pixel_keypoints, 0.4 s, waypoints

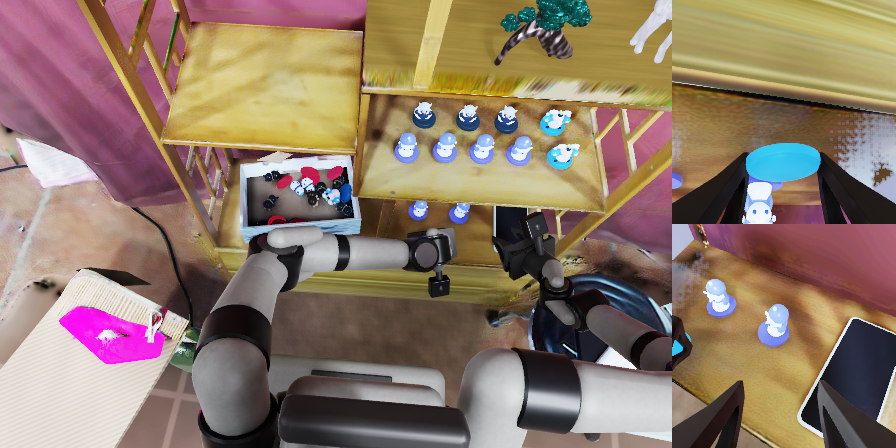R 362 27 1101, -37 -49 79, 90 -39 18, 47. L 196 48 1191, -13 1 99, -98 15 -13, 43. Camera 1135, 1 -41 -91

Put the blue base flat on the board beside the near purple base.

R707565500654529500682509501 L601533513573533512596528511
